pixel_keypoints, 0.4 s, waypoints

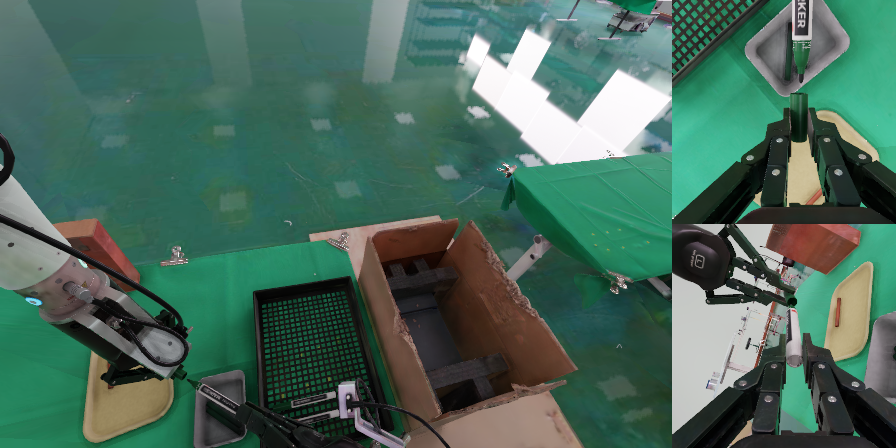R -143 302 478, -91 -30 29, 16 38 91, 13. L -284 250 515, 9 71 70, -42 67 -62, 14. Camera 778, 7 -65 -75

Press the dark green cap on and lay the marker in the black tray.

R477838500409782513414778488 L313684475346737487354719471
